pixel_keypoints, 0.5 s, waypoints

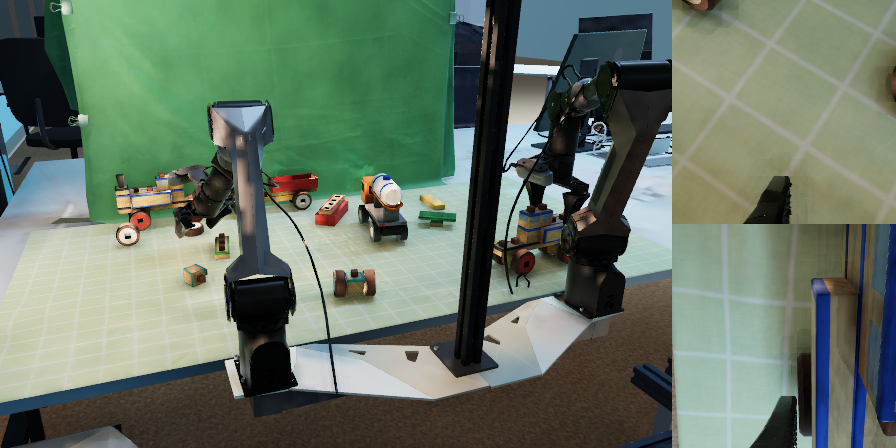R 451 -26 1139, 1 93 37, -43 -33 84, 84. L -321 4 1242, -50 59 64, 62 -28 74, 77. Camera 499, 0 -93 -36

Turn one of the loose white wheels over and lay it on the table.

R722398500732492502697471498 L383451520383483524346501525
